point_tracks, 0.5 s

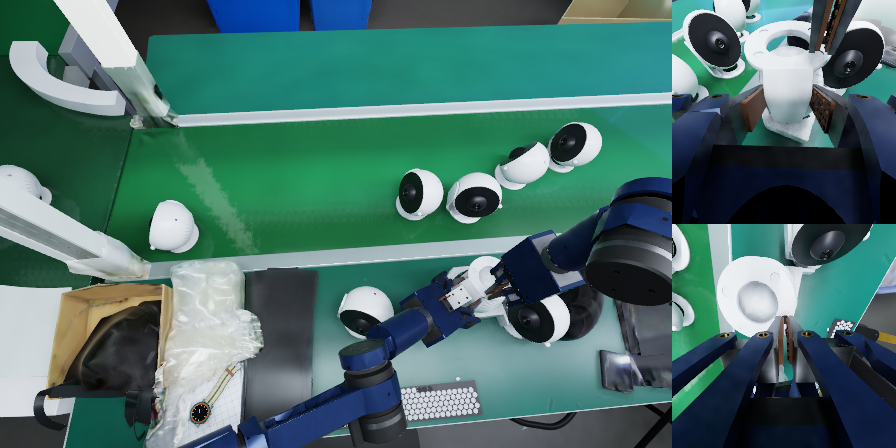R 291 125 617, -4 43 90, 30 87 -40, 3. L 257 136 665, 68 -9 73, 49 80 -35, 44. Camera 780, 1 -40 -92
0: (531.6, 272.7, 0.509)
1: (491.9, 286.7, 0.622)
2: (497.9, 298.4, 0.612)
10: (438.2, 309.5, 0.578)
11: (476.3, 307.1, 0.654)
12: (456.1, 279.0, 0.676)

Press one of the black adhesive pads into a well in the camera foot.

0: (530.5, 273.6, 0.513)
1: (491.4, 287.8, 0.626)
2: (496.8, 298.5, 0.617)
10: (438.2, 309.4, 0.577)
11: (475.4, 305.9, 0.655)
12: (456.9, 280.1, 0.675)
